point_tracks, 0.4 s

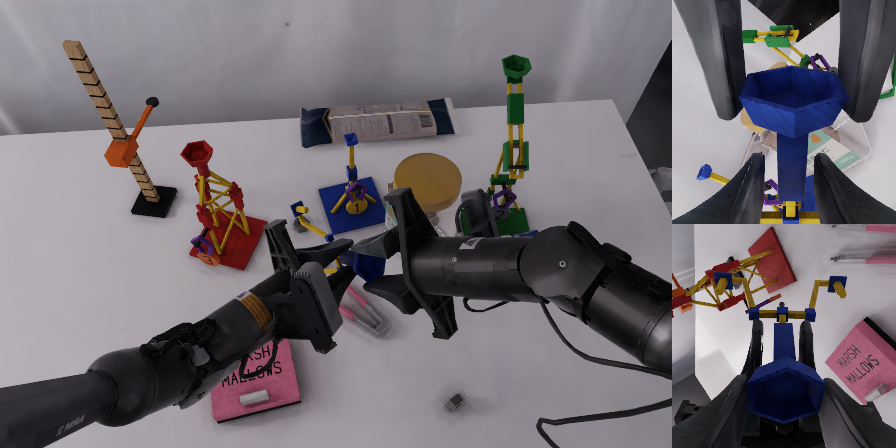R 39 44 575, -67 4 74, 33 91 26, 38. L 11 41 618, 72 -43 55, 34 90 27, 23. Camera 707, -4 -57 -82
0: (465.0, 266.9, 0.487)
1: (363.0, 240.8, 0.568)
2: (379.7, 287.6, 0.583)
10: (265.2, 312.4, 0.553)
11: (351.8, 275.0, 0.624)
12: (339.6, 242.5, 0.612)

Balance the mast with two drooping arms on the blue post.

0: (465.0, 266.9, 0.487)
1: (363.3, 241.6, 0.568)
2: (379.4, 286.8, 0.583)
10: (265.2, 312.4, 0.553)
11: (350.6, 271.8, 0.623)
12: (340.8, 245.8, 0.613)
